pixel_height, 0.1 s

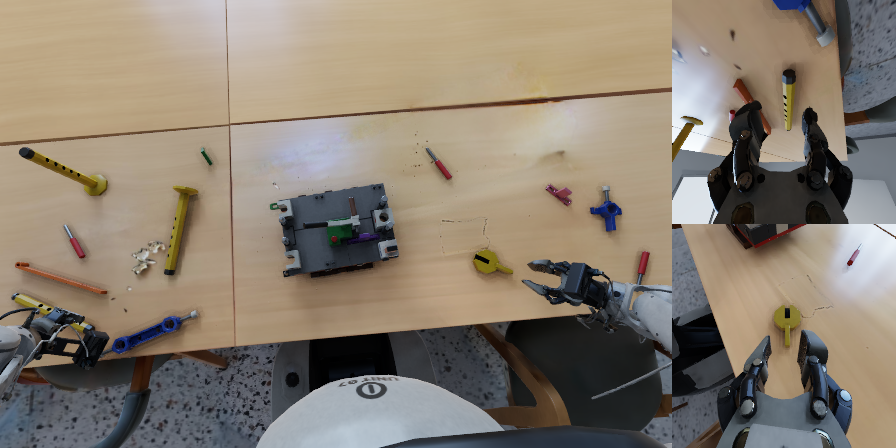R 456 830 54, -80 48 36, 42 2 91, 38. L -618 826 -69, -19 97 13, -39 4 -92, 52. Camera 909, 0 98 21, 100 0 0

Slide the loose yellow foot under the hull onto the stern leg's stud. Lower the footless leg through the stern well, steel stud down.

R529274079500500500501 L064328082499499500501
